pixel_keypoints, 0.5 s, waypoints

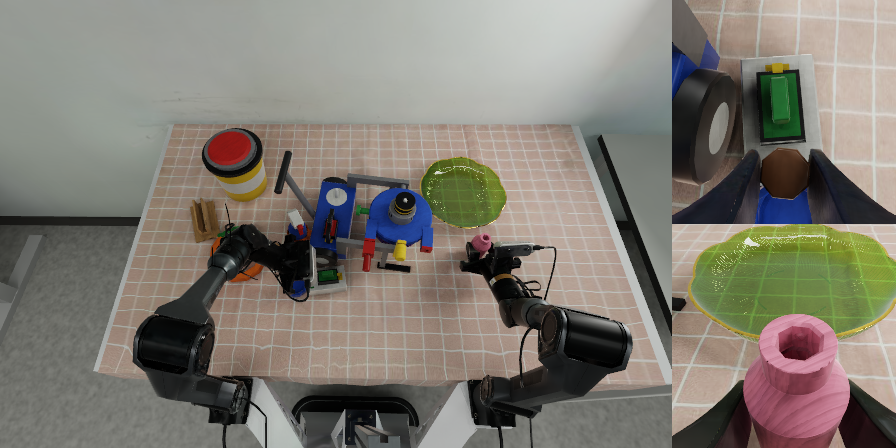R 375 59 955, -5 -56 83, 100 -6 2, 46. L -69 119 905, 53 38 75, 3 88 -47, 25. Camera 947, -2 -47 -88

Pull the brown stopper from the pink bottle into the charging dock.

R661580501639534502646534501 L441549500472577507472566494
